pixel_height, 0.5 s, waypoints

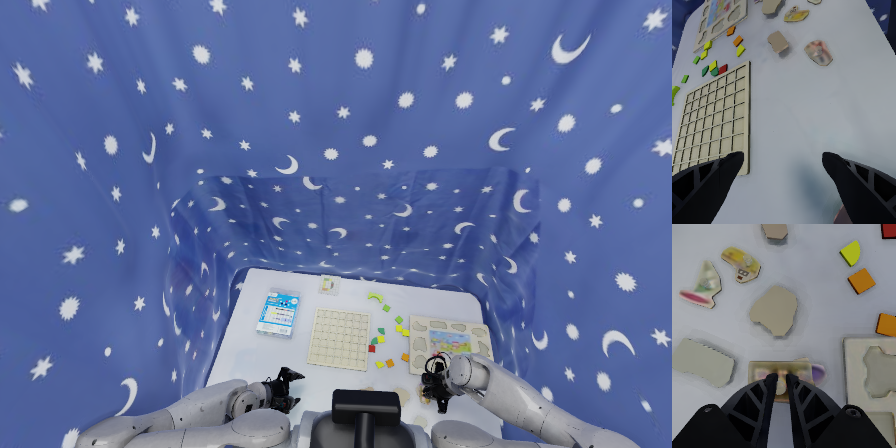R 327 1169 249, -29 96 0, 15 5 99, 10. L -99 1160 262, 60 75 27, -21 47 -85, 66. Camera 1242, 2 77 64, 100 -2 0

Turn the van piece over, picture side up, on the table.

R443405051499503466493 L281402053463473529503
